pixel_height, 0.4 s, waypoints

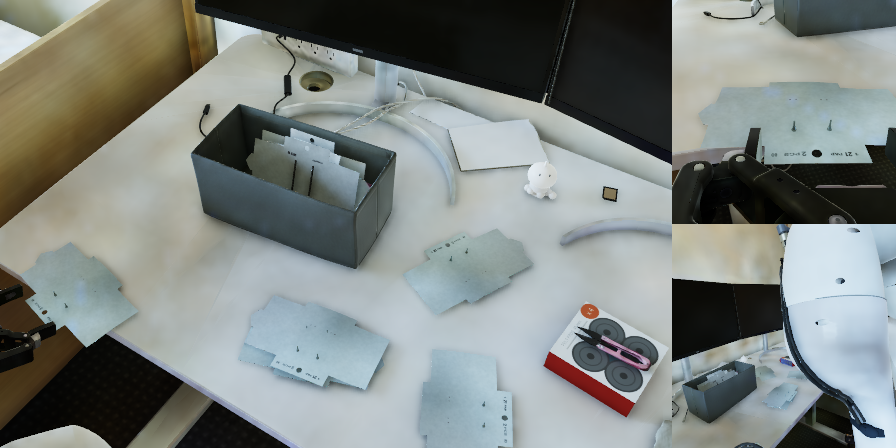R -434 891 640, 68 27 68, 70 1 -71, 88. Camera 915, 0 74 67, 100 0 0

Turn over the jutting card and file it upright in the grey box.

R043304021520501478500
